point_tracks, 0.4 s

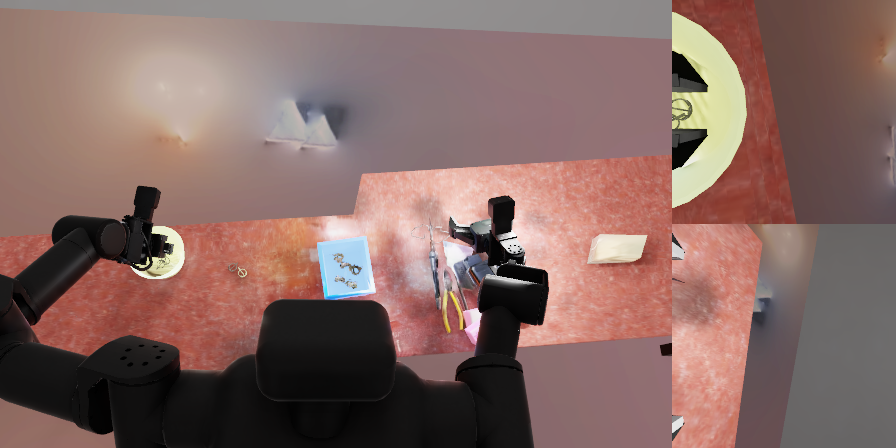R 324 -29 1213, -18 -55 81, 97 -22 7, 107. L -439 61 1275, -2 13 99, 99 12 0, 31. Camera 1259, 1 -35 -94
0: (493.6, 240.9, 1.115)
1: (446.3, 217.4, 1.208)
2: (496.9, 206.0, 1.218)
10: (143.7, 243.8, 1.156)
11: (170.9, 249.5, 1.275)
12: (150.8, 247.1, 1.275)

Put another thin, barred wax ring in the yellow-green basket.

10: (139.9, 236.9, 1.107)
11: (168.7, 243.7, 1.226)
12: (147.3, 241.7, 1.226)
